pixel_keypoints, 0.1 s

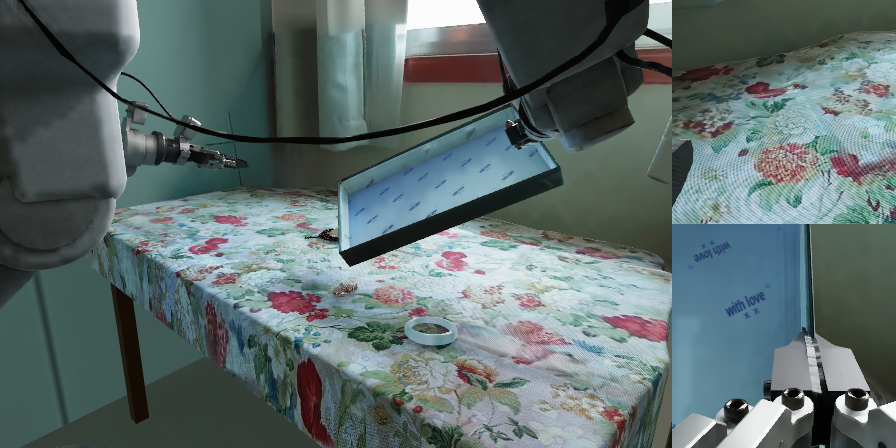R 310 -134 718, 31 2 95, 88 -37 -28, 2. L -221 -140 1038, 77 6 64, 61 25 -75, 100. Camera 327, 0 -96 -29

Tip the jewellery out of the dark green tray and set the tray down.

R722364503706397501717391502
